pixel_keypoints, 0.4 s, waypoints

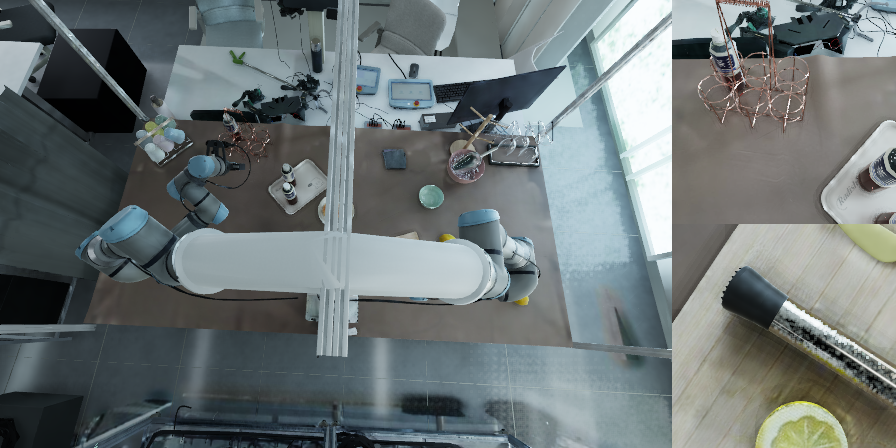R 243 214 1547, -1 31 95, 76 62 -19, 88. L -460 -257 1338, 2 -20 98, 100 5 -1, 88. Camera 1583, 1 -31 -95

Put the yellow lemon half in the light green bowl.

R551556511539552510556573510 L386414500408414500385412500
